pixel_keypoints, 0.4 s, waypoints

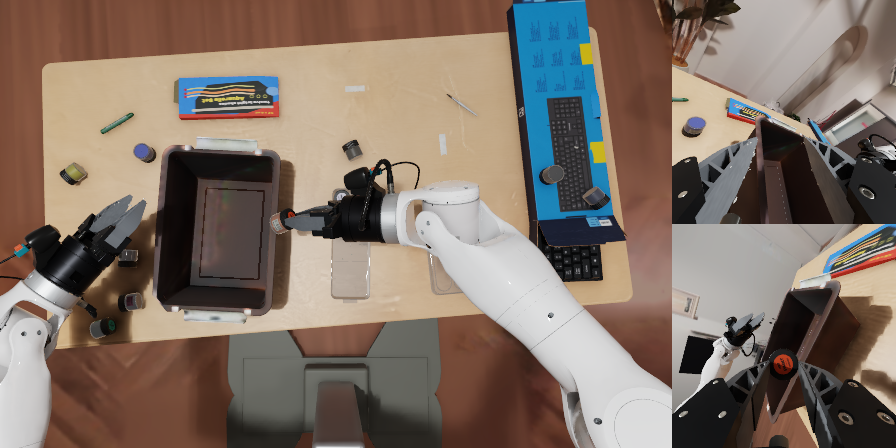R -69 -1 696, -93 0 36, 35 -28 89, 31. L -328 -32 689, 54 -78 31, 69 20 -69, 53. Camera 875, 1 -9 -100

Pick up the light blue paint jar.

R564499529504501604511492555 L246495574308422618277415586
